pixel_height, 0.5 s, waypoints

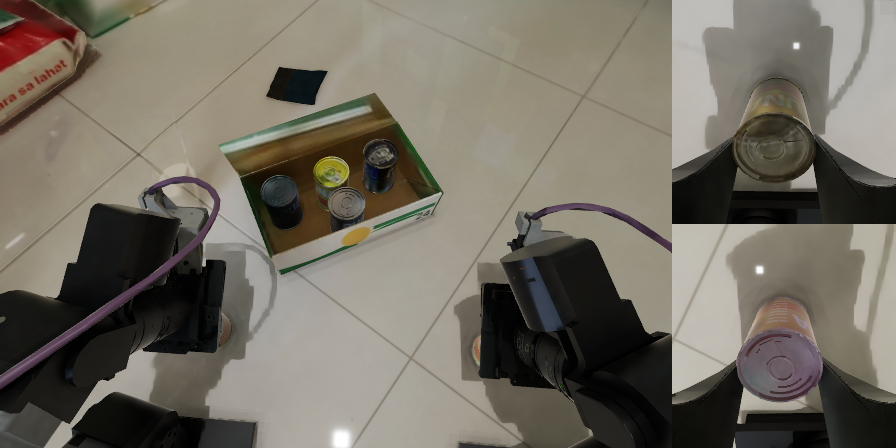R 189 507 77, 4 91 41, 100 -1 -8, 53. L -197 505 113, 2 91 41, 100 1 -7, 53. Camera 577, -3 90 44, 100 4 0

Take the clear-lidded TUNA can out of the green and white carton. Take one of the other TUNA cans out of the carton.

R506348071503500501523 L198321073501500499523
